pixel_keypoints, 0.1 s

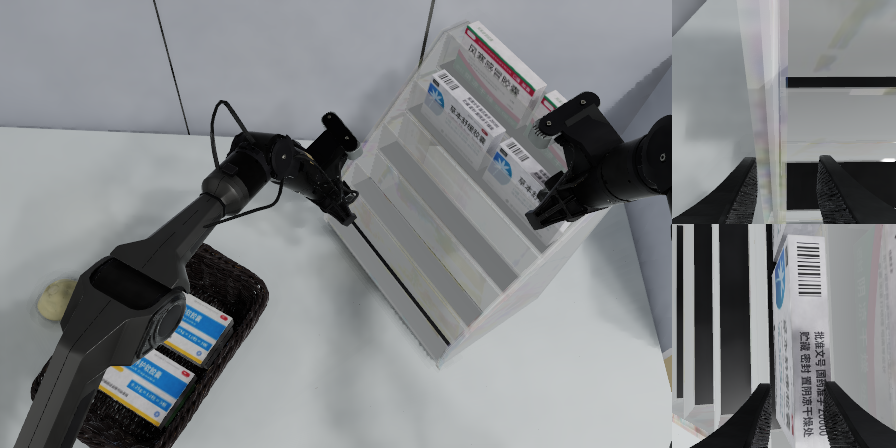R 266 -39 734, -16 9 98, 84 -51 19, 28. L 9 -52 978, 46 17 87, 54 72 -42, 32. Camera 897, 4 -50 -86

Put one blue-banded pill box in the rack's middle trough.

R780443452695474459731439460 L456422476504464480488434478
